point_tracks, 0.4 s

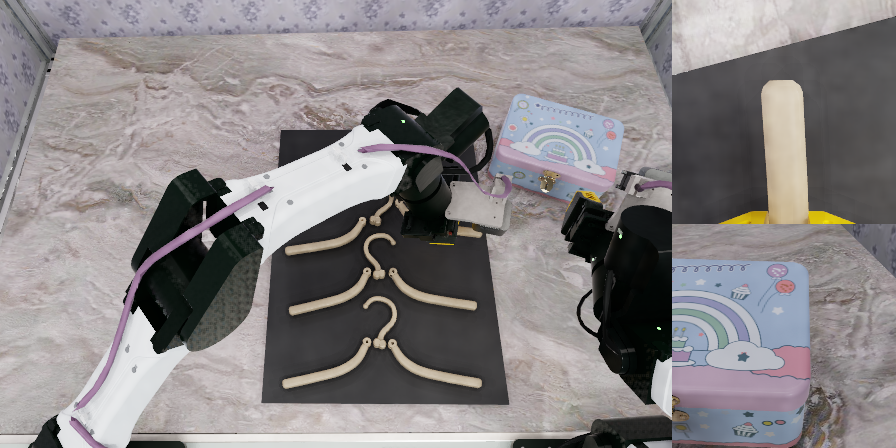R 361 -22 648, 35 -60 73, 93 30 -19, 53. L 162 5 720, 45 42 79, -23 91 -35, 11. Camera 704, -2 -44 -90
0: (619.4, 267.9, 0.561)
1: (584.1, 198.9, 0.655)
2: (642.8, 215.7, 0.641)
10: (422.4, 188.1, 0.625)
11: (446.4, 237.2, 0.715)
12: (449.8, 217.5, 0.725)

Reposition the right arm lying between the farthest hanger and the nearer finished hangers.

0: (619.2, 267.8, 0.561)
1: (584.1, 198.8, 0.655)
2: (642.8, 215.7, 0.641)
10: (418.5, 194.3, 0.635)
11: (439.5, 242.5, 0.726)
12: (441.5, 230.3, 0.734)
